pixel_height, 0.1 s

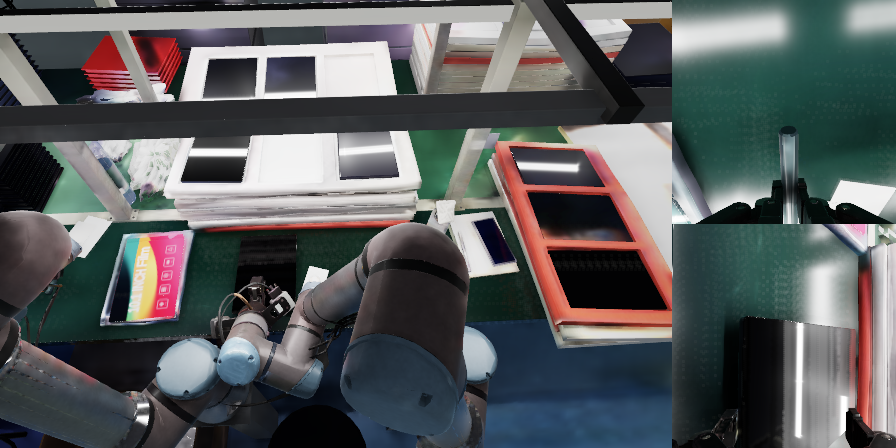R -184 918 384, -4 71 71, -4 -71 71, 85. L -740 904 450, 3 89 46, -100 0 7, 13. Camera 972, 0 83 56, 100 -1 0

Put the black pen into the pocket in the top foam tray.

R266292104495492493502 L076252126498497500487
